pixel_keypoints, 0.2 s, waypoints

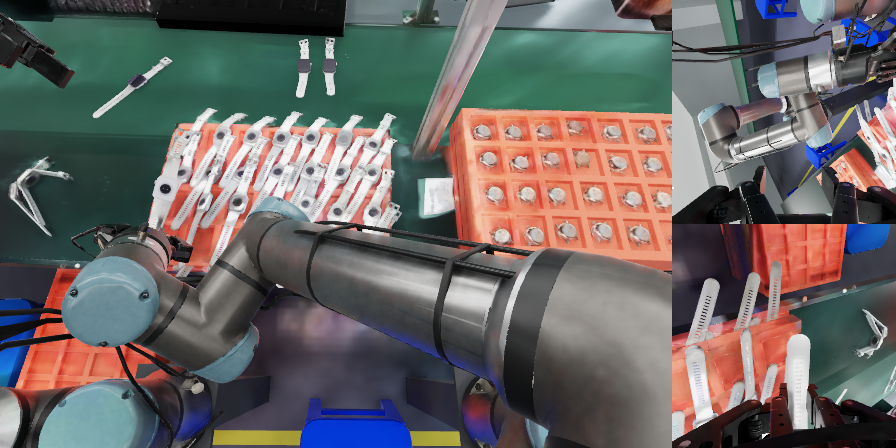R -319 16 598, -36 -19 91, -87 -28 -41, 21. L -288 -154 332, 80 59 10, -5 -10 99, 59. Camera 710, -1 -39 -92

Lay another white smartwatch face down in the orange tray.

R325555539353542536343539559 L114144503230281495167240509
